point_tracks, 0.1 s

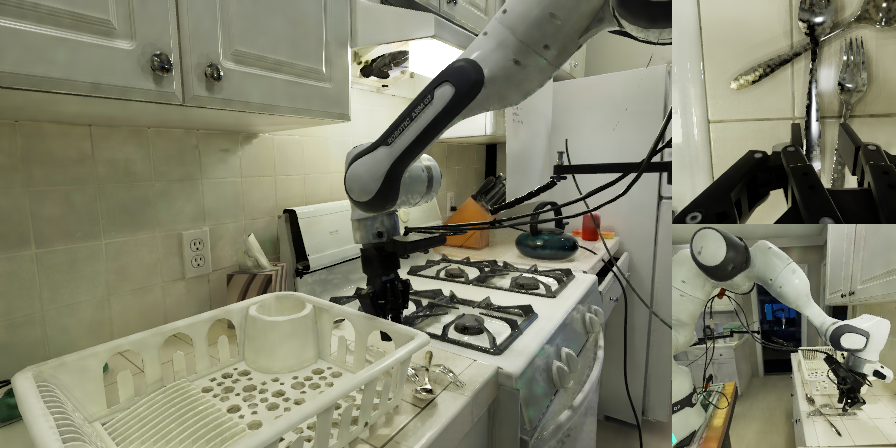R 103 200 734, 15 99 -2, -68 9 -73, 29. Camera 365, -2 -99 -15
0: (381.9, 267.6, 0.736)
1: (399.3, 328.1, 0.752)
2: (384.0, 335.8, 0.716)

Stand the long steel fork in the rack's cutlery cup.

0: (383.4, 278.2, 0.738)
1: (400.7, 338.6, 0.752)
2: (385.4, 346.5, 0.718)
